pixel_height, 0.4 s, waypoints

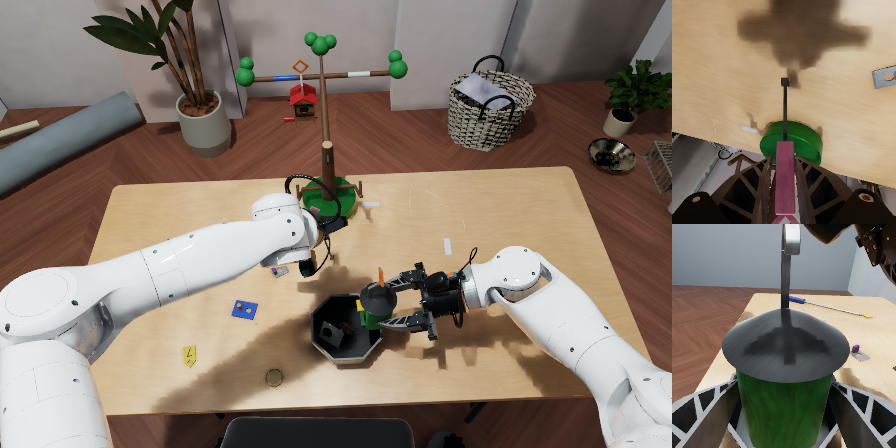R 73 850 401, -94 33 -7, -7 1 100, 56. L -43 816 558, 19 81 55, -96 27 -6, 13. Camera 974, -1 82 57, 100 1 0

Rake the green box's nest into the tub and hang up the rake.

R380308124500500500460 L323207159517497515487
